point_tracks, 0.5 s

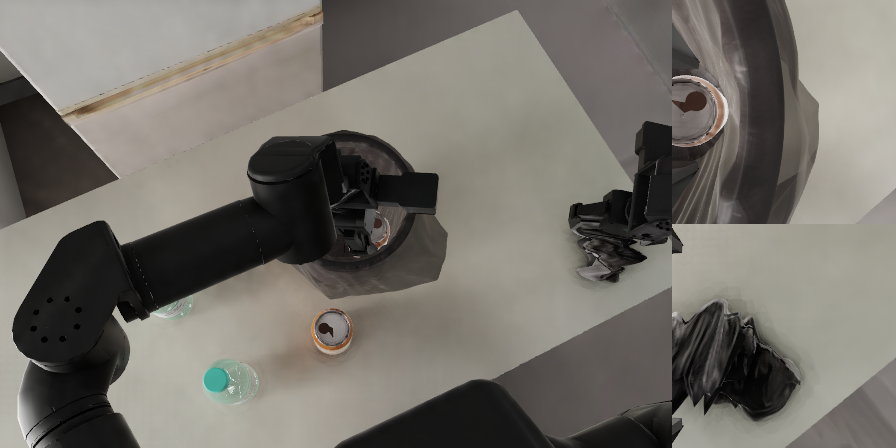R 443 14 1017, 0 27 96, 97 24 -6, 106. L 54 2 936, 31 31 90, -14 95 -28, 69. Camera 1050, 0 -27 -96
0: (638.9, 211.2, 0.901)
1: (566.3, 223.3, 1.021)
2: (642.5, 241.4, 1.013)
10: (348.4, 198.3, 0.828)
11: (367.8, 253.5, 0.924)
12: (375.0, 198.1, 0.948)

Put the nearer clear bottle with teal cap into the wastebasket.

10: (349.4, 174.3, 0.743)
11: (370.6, 237.7, 0.839)
12: (378.6, 176.5, 0.863)
